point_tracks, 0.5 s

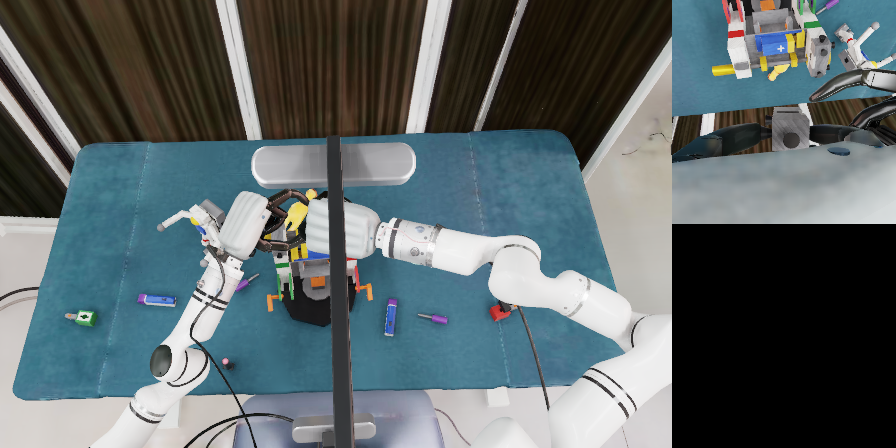R -15 -1 897, -17 0 98, -98 -1 -17, 37, tips -10 96 123, -26 125 149, -24 69 86, -40 74 74, -55 78 62. L -51 -9 921, 91 -6 41, 4 -97 -24, 42, tips -12 90 126, 3 128 151, 10 72 83, 28 75 80, 45 79 71. Camera 1238, -1 -49 -87
0: (340.3, 223.1, 0.779)
1: (343.9, 223.4, 0.902)
2: (309.9, 223.1, 0.892)
3: (-0.010, 0.096, 0.123)
4: (-0.026, 0.125, 0.149)
5: (-0.024, 0.069, 0.086)
6: (-0.040, 0.074, 0.074)
7: (-0.055, 0.078, 0.062)
10: (235.7, 223.1, 0.872)
11: (306.1, 200.5, 0.914)
12: (305.2, 236.4, 0.929)
13: (-0.012, 0.090, 0.126)
14: (0.003, 0.128, 0.151)
15: (0.010, 0.072, 0.083)
16: (0.028, 0.075, 0.080)
17: (0.045, 0.079, 0.071)

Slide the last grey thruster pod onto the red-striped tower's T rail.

0: (340.3, 223.1, 0.779)
1: (332.9, 223.3, 0.899)
2: (320.9, 223.2, 0.895)
10: (195.6, 232.0, 0.856)
11: (267.8, 204.6, 0.901)
12: (268.0, 245.5, 0.918)
13: (-0.012, 0.091, 0.126)
